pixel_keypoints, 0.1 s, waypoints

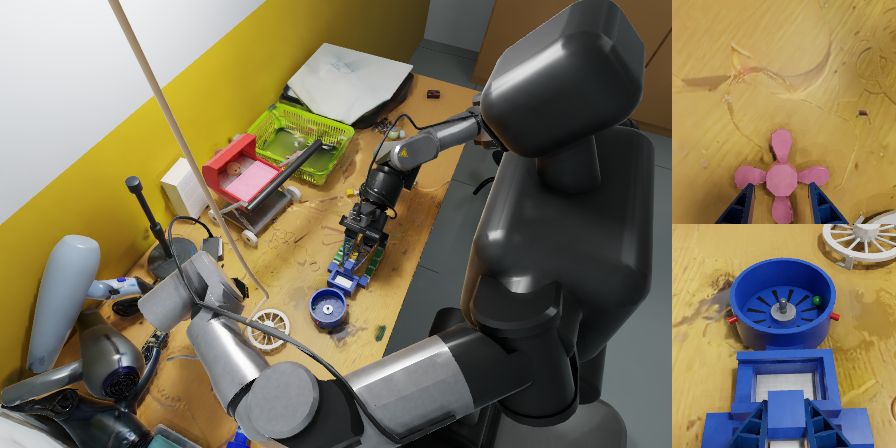R 32 96 946, -38 92 3, -88 -38 28, 18. L -241 164 878, -7 21 98, 99 -13 9, 28. Camera 866, 0 -59 -81

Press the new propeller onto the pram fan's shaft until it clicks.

R538478489522552492514546487 L378610500401610499382614500
